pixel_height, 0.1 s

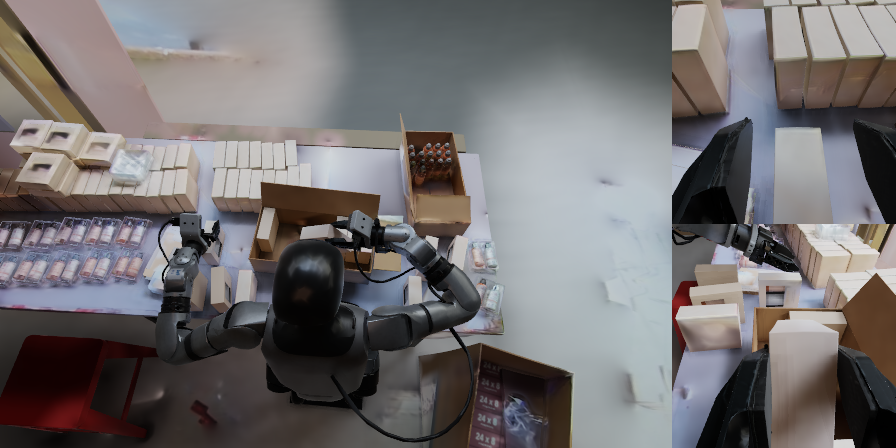R -1 830 408, -94 27 20, 19 -8 98, 33. L -344 932 488, 5 41 91, 100 -1 -5, 55. Camera 1058, 1 89 46, 100 -1 0

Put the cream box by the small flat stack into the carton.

R319232216493496474467 L206223127500500500501
